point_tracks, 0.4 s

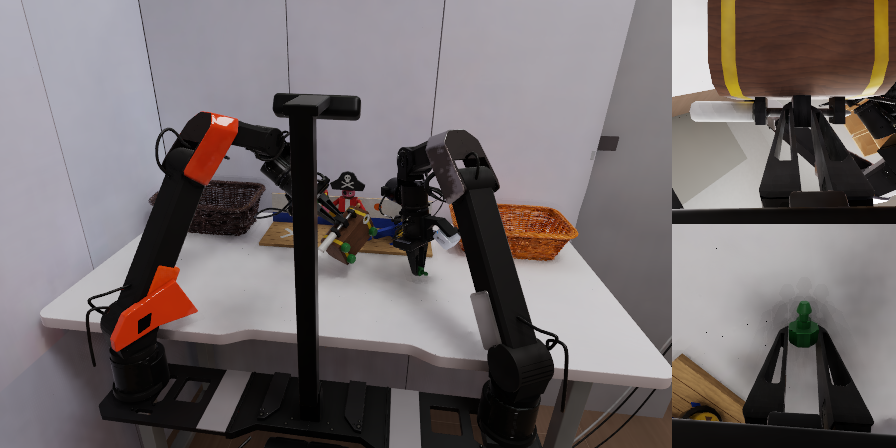R 189 104 975, 11 95 30, -74 27 -61, 19. L 2 -13 953, 77 64 -1, 60 -71 36, 12. Camera 520, 1 -91 -41
0: (415.2, 219.6, 0.940)
1: (423.0, 266.3, 0.987)
2: (412.4, 272.1, 0.963)
10: (296.2, 184.3, 0.955)
11: (341.1, 213.4, 0.959)
12: (332.6, 223.4, 0.948)

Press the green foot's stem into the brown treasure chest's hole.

0: (419.7, 211.0, 0.912)
1: (423.0, 260.3, 0.958)
2: (418.0, 263.3, 0.945)
10: (294.2, 186.3, 0.909)
11: (339.6, 218.9, 0.899)
12: (333.4, 225.8, 0.895)
